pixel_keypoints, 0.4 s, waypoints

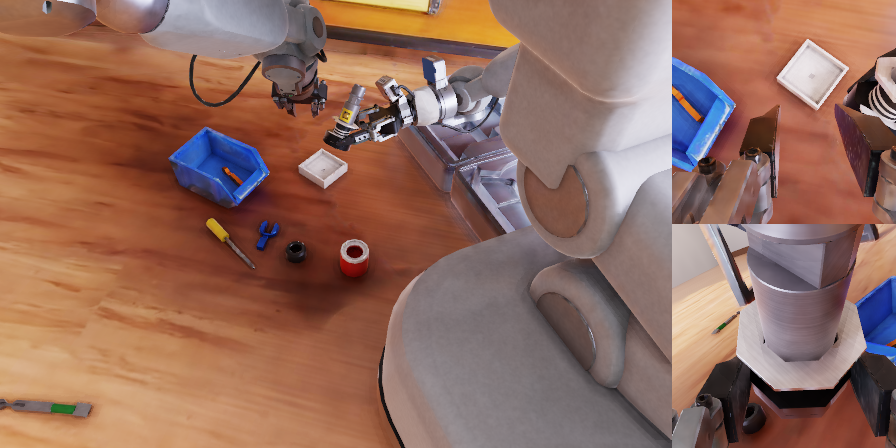R 3 -168 1077, -92 36 -17, -34 -47 82, 52. L -58 -203 1023, 2 16 99, 100 4 -3, 32. Camera 867, 0 -66 -75

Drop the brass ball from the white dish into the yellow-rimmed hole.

R554391499513457540505444503 L421439531451462524422456530
